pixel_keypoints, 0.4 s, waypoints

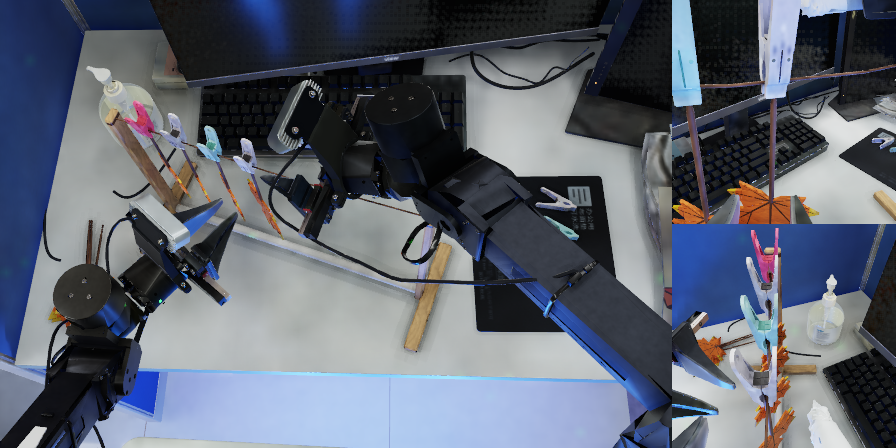R -59 -70 757, -83 -12 54, 35 -87 35, 49. L -138 -13 832, 67 -69 28, 74 59 -32, 24. Camera 987, -6 -38 -92

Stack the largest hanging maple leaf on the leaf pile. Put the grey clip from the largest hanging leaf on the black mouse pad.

R537419490429445486454360488 L313589497401500493373465495
